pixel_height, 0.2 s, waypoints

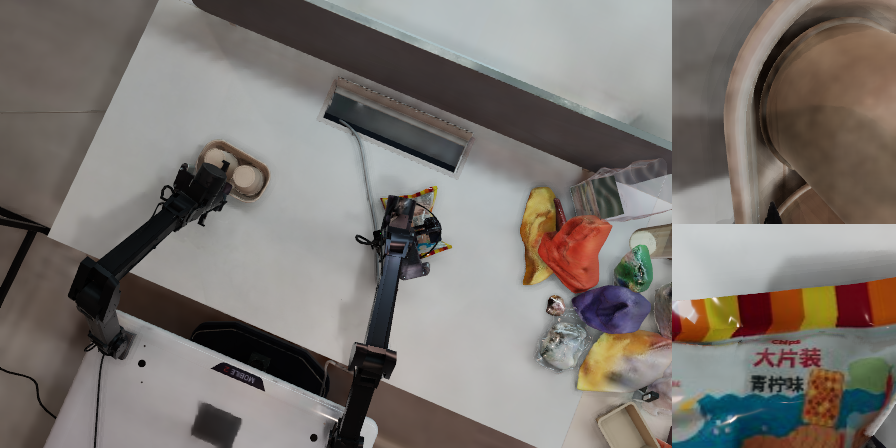R 193 1458 98, 36 93 7, -91 37 -22, 87. L -273 1485 218, 19 93 32, 44 -37 82, 4. Camera 1520, 0 100 9, 100 0 0

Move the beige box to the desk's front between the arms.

R408236095500500501501 L225188045499501501496
